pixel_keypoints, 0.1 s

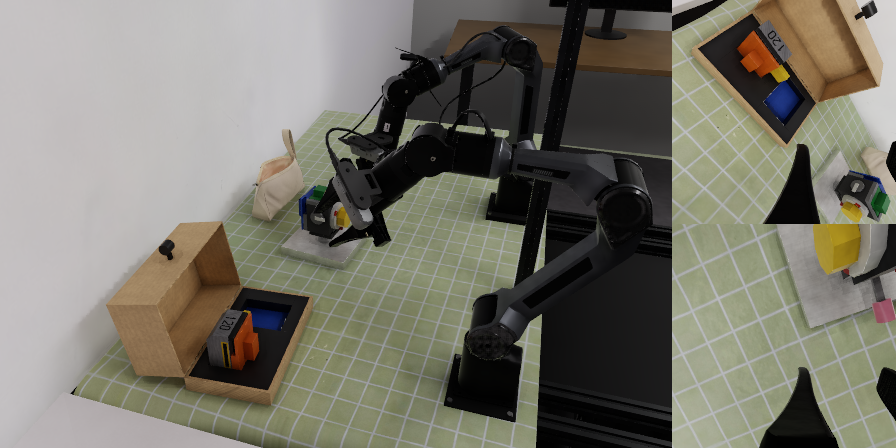R 86 -78 1346, -18 92 35, -71 -37 60, 52. L -10 1 937, -71 50 50, -42 -87 27, 53. Camera 745, 0 -86 -52

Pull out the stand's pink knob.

R550379509552463499533451504 L551441500483469501504534499
